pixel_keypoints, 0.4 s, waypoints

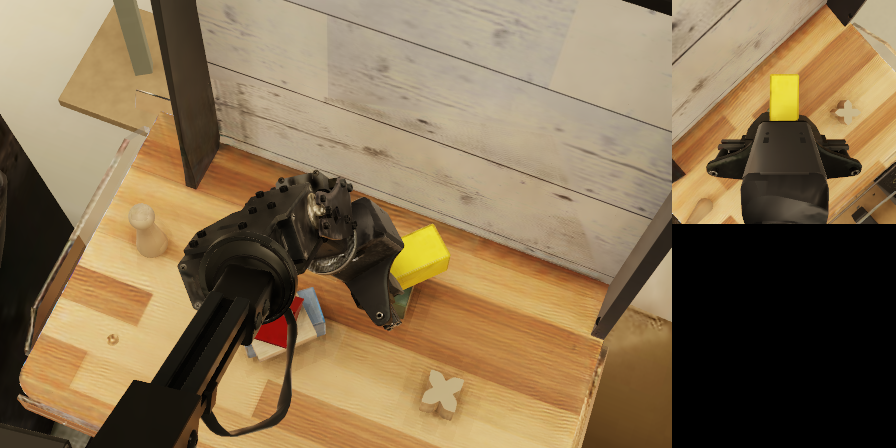R 26 33 744, 34 22 91, 43 83 -36, 28. Camera 771, 0 -41 -91

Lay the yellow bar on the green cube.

R468534516520552511544618516
